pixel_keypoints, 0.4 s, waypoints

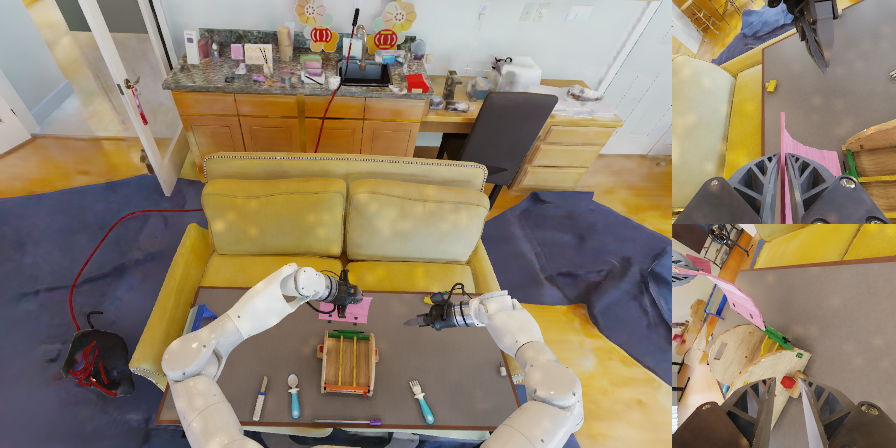R 246 336 1168, -82 29 50, 56 17 81, 17. L 80 241 1149, 65 29 70, -9 95 -31, 3. Camera 1451, 3 -67 -74

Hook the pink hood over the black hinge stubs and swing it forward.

R608641500570650496576649503 L504609515528619512527613510
